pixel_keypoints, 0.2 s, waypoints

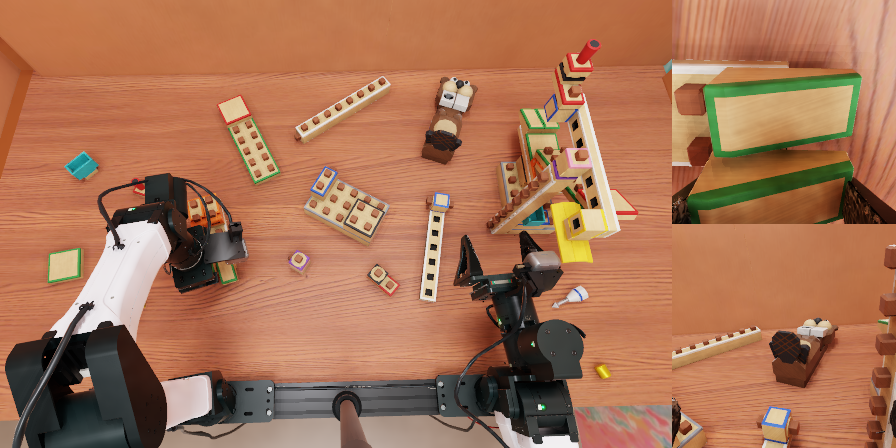R 262 29 635, -11 -92 38, 99 -6 13, 96. L -257 85 757, -1 34 94, 31 90 -32, 63. Camera 796, 0 -34 -94

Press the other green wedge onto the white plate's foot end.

R679636500625530500691522500 L348542503373583511369553494
